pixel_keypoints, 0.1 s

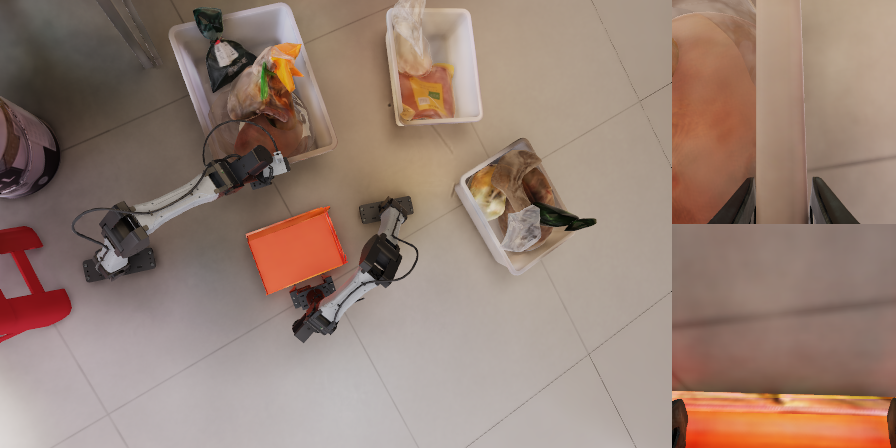R -90 207 1188, -26 -30 92, -93 34 -16, 98. L -205 -178 1078, 32 -27 91, 30 94 17, 27. Camera 1220, 19 -5 -98

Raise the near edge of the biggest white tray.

R481613495490578496457596493 L412425507433422505431413510
